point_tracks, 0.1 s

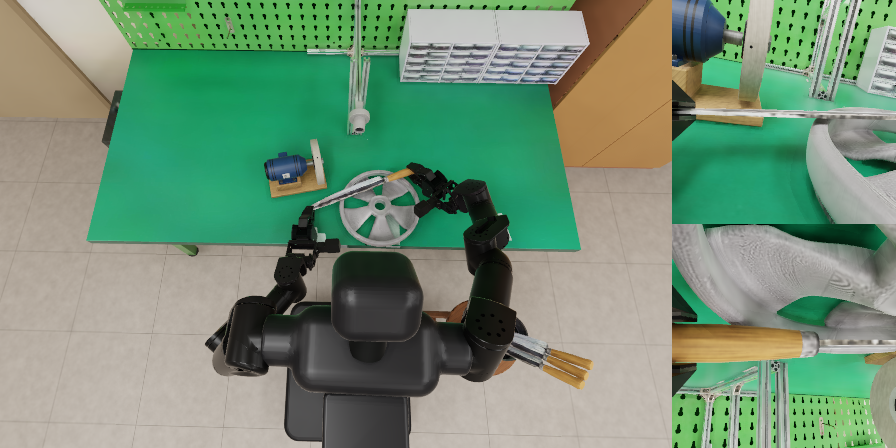R 279 -201 1362, -62 -56 56, -18 -59 -79, 31. L -94 -53 1329, 14 -81 57, 18 58 79, 4. Camera 1283, -1 -32 -95
0: (435.8, 185.9, 1.295)
1: (411.2, 174.6, 1.382)
2: (410.9, 164.9, 1.341)
10: (303.6, 237.0, 1.261)
11: (310.8, 211.5, 1.339)
12: (309.2, 207.5, 1.320)

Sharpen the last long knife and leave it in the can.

0: (437.3, 183.9, 1.280)
1: (412.2, 169.7, 1.355)
2: (412.1, 165.9, 1.339)
10: (303.4, 236.2, 1.251)
11: (310.4, 209.9, 1.326)
12: (309.1, 206.5, 1.309)
